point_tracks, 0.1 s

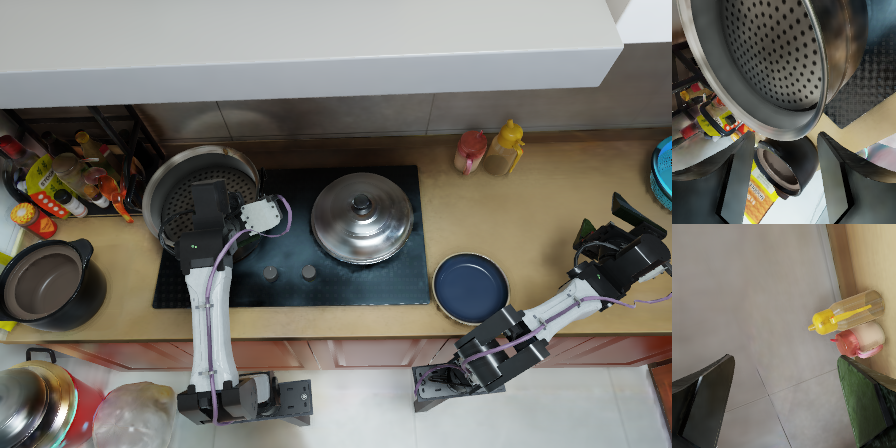R 576 -26 951, 47 -62 63, -26 59 77, 86. L -254 3 944, -8 -19 98, 39 90 21, 51. Camera 1152, -5 -45 -89
0: (598.9, 248.4, 0.875)
1: (622.6, 196.4, 0.910)
2: (586.9, 226.4, 0.991)
10: (205.2, 238.3, 0.826)
11: (224.2, 240.5, 0.951)
12: (209.3, 210.5, 0.936)

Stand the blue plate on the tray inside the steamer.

0: (598.8, 248.4, 0.875)
1: (622.7, 196.3, 0.910)
2: (586.6, 226.6, 0.992)
10: (223.9, 245.1, 0.841)
11: (243.5, 250.5, 0.964)
12: (224.0, 223.3, 0.955)
